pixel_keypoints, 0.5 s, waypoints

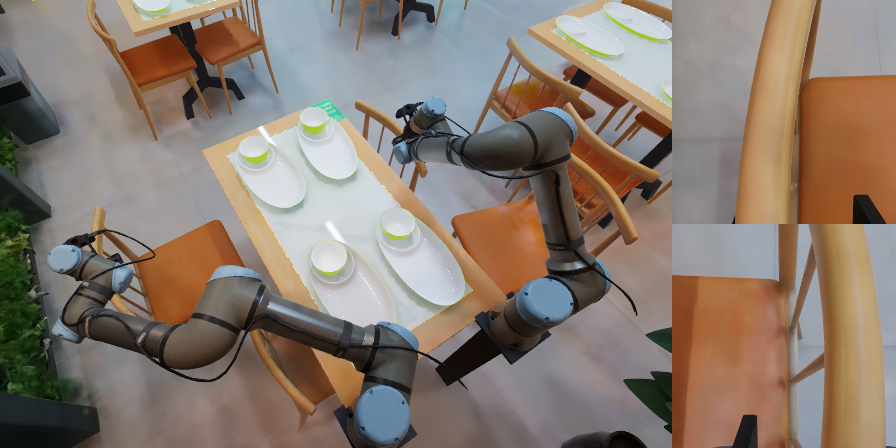R 272 -338 1545, -21 18 96, 85 -44 27, 51. L -772 151 1245, -22 18 96, 85 -45 28, 57. Camera 1104, 0 -53 -85

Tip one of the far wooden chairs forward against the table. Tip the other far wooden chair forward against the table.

R576363500561382504567379496 L263558507286555505267569508
